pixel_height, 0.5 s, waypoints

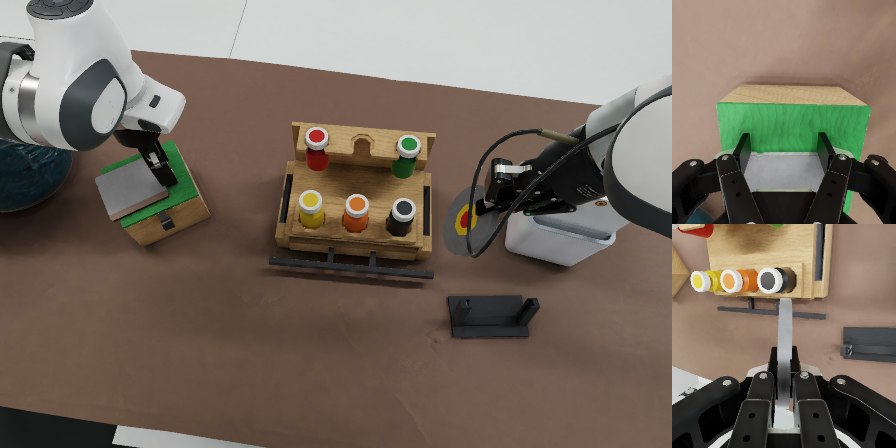R 206 499 259, -42 90 10, 90 43 -9, 10. L -306 677 428, -1 100 0, 50 0 -86, 66. Camera 777, 1 91 42, 100 -1 0

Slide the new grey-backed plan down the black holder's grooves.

R487208278500500500490 L149178100500503499499
